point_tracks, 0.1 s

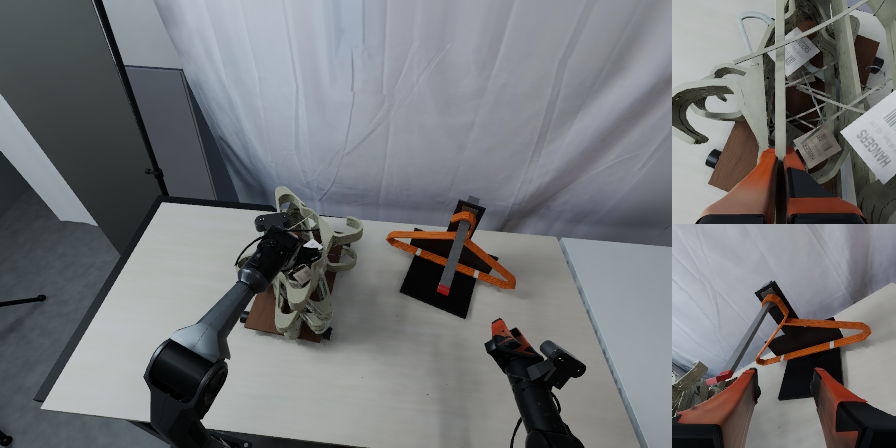R 344 214 711, 5 -60 80, 80 50 32, 45. L -127 94 879, -9 25 96, 98 -14 13, 4. Camera 946, 2 -66 -75
0: (530.6, 389.0, 0.615)
1: (496.9, 324.3, 0.701)
2: (517.8, 337.2, 0.722)
10: (282.3, 253.8, 0.764)
11: (289.7, 261.0, 0.881)
12: (279.9, 262.6, 0.878)

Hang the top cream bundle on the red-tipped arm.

0: (528.7, 368.1, 0.616)
1: (498.3, 302.8, 0.692)
2: (512.5, 317.4, 0.722)
10: (286.2, 241.4, 0.738)
11: (299.8, 243.1, 0.857)
12: (291.7, 244.5, 0.858)
